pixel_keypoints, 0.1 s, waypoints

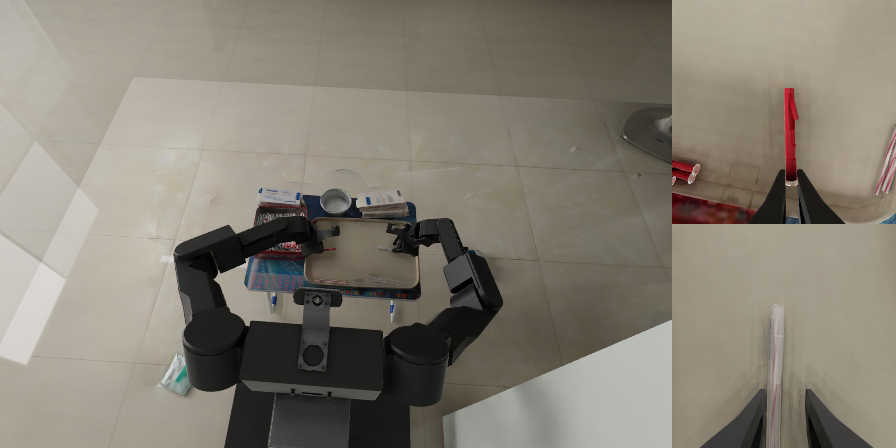R 211 83 1395, -50 34 79, 21 -84 50, 25. L -58 90 1342, 32 44 84, 17 84 -51, 7. Camera 1248, 1 -52 -85

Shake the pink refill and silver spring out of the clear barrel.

R582524504559547506561535502 L470517500484542502483536498
